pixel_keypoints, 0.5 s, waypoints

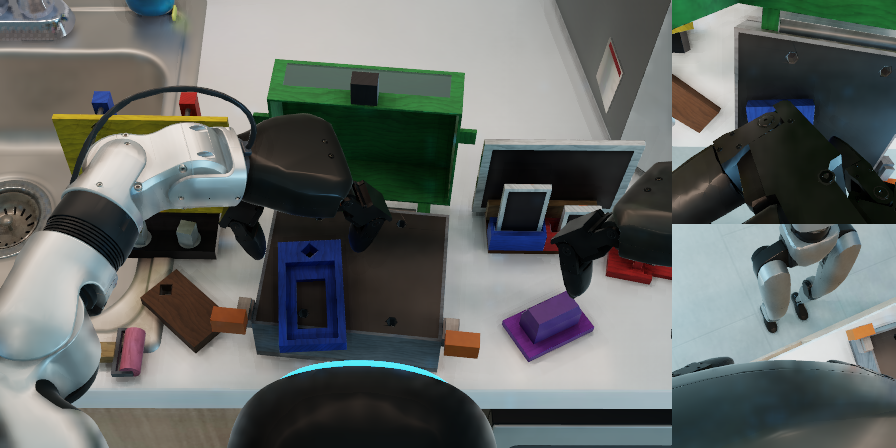R 213 63 706, -23 80 56, -91 -38 17, 67, tips -44 41 122, -44 117 117, -61 44 48. L -21 20 804, 5 78 62, 100 -5 -2, 71, tips 43 44 123, 47 124 118, 60 45 48. Camera 757, -2 -59 -81

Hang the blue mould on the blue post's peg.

R863427496852664496737586498t500501500i500499500 L474363503535537504422540504t500501500i500499500
